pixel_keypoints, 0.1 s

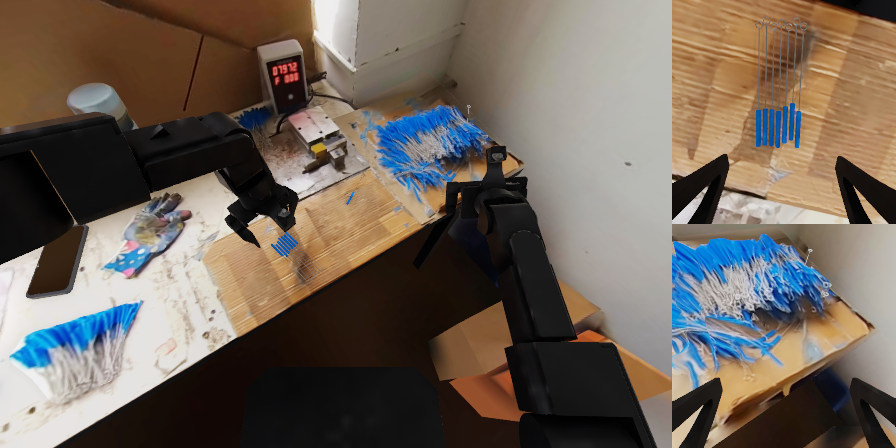R 299 -83 640, 10 -47 88, 99 -6 -14, 99. L -131 11 624, 19 65 74, -70 62 -36, 86. Base. Camera 600, 0 -50 -87

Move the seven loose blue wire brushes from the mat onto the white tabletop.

R659478500 L418444505420532504461482506 B500500500
